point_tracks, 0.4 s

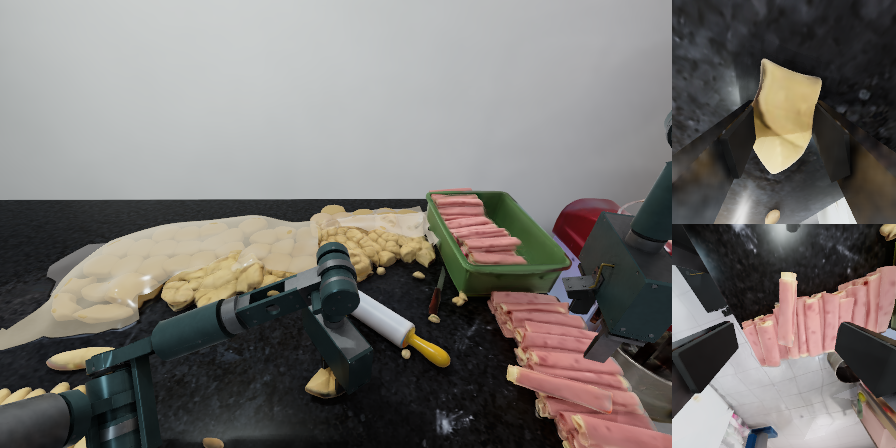R 371 153 470, 1 83 55, 34 -52 78, 80. L -2 284 597, 1 83 55, 54 46 -71, 39. Base. Camera 601, 0 -83 -55
0: (628.6, 266.0, 0.404)
1: (598.6, 356.9, 0.431)
2: (579.5, 303.7, 0.510)
10: (334.1, 334.5, 0.531)
11: (343.5, 388.9, 0.577)
12: (326.5, 363.7, 0.618)
base: (0.000, 0.000, 0.000)

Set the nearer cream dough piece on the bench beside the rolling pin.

0: (629.0, 266.1, 0.404)
1: (598.9, 357.1, 0.431)
2: (579.8, 303.8, 0.509)
10: (333.6, 336.9, 0.536)
11: (344.9, 394.6, 0.575)
12: (323.4, 362.1, 0.629)
